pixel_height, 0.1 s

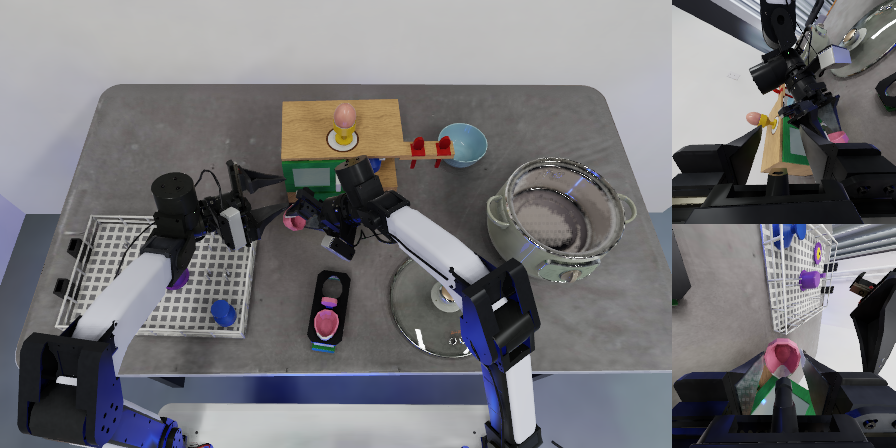R -69 796 423, -77 62 16, -61 -78 9, 49. L -95 685 416, 88 18 45, 4 90 -44, 55. Camera 915, 1 89 46, 100 -1 0

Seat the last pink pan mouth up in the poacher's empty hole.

R308241089486504459457 L271195227461475494499
